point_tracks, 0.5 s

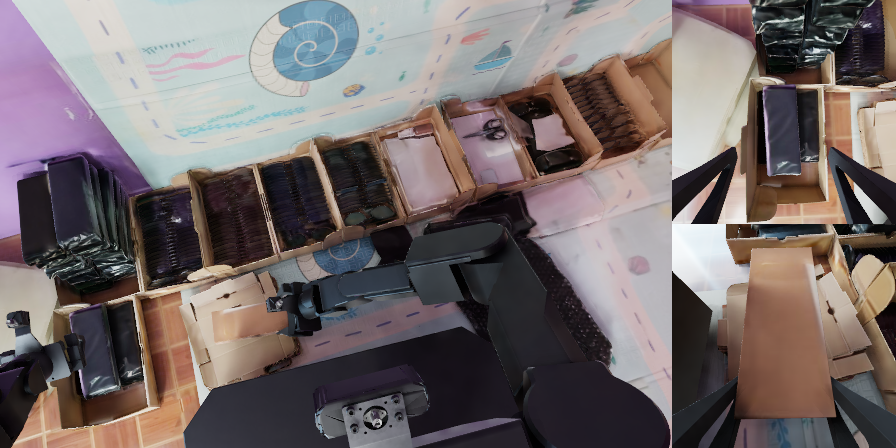R -124 204 1068, -71 37 60, -17 -92 36, 66. L -539 239 941, -13 -14 98, 96 -26 9, 86. Camera 1182, 0 -36 -93
0: (317.5, 301.9, 0.996)
1: (282.4, 336.2, 1.052)
2: (277.3, 297.8, 1.083)
10: (27.6, 374.8, 0.823)
11: (85.8, 339.8, 0.945)
12: (30.3, 355.1, 0.936)

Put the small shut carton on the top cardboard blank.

0: (312.3, 308.4, 1.009)
1: (277.8, 339.7, 1.068)
2: (273.5, 306.2, 1.095)
10: (26.5, 375.3, 0.821)
11: (84.7, 340.0, 0.944)
12: (28.8, 355.5, 0.934)
